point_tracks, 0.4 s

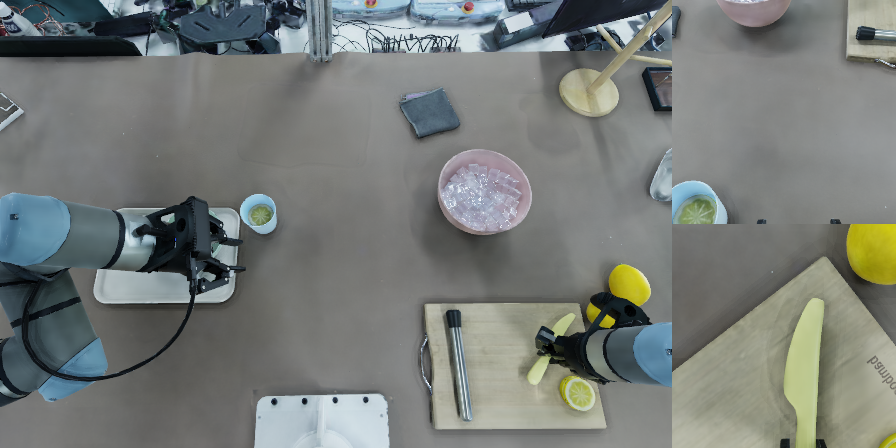R 418 257 727, 1 33 94, 80 57 -20, 19. L -175 56 647, 52 17 83, 18 94 -30, 45. Camera 823, 0 -34 -94
0: (587.5, 354.7, 0.613)
1: (539.6, 348.3, 0.731)
2: (557.7, 360.9, 0.723)
10: (175.7, 248.3, 0.547)
11: (238.3, 274.3, 0.638)
12: (234.6, 238.5, 0.657)

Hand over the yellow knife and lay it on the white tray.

0: (549.7, 333.5, 0.559)
1: (509.7, 332.5, 0.674)
2: (518.2, 341.5, 0.669)
10: (175.7, 248.3, 0.547)
11: (238.3, 274.2, 0.638)
12: (234.5, 238.6, 0.658)
